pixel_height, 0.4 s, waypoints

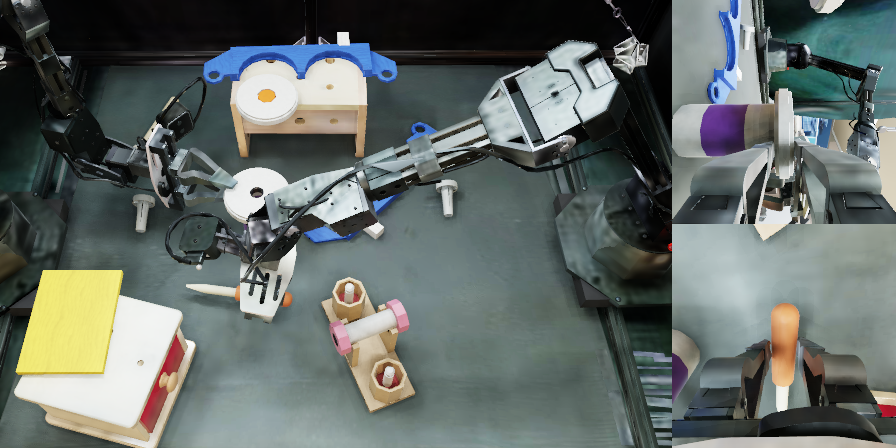R -86 821 421, -20 98 5, -15 2 -99, 20. L -137 753 555, 97 -1 -24, -1 -100 0, 16. Camera 857, 2 84 55, 100 -2 0

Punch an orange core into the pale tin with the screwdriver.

R258302030498499504485 L230188104500500500484
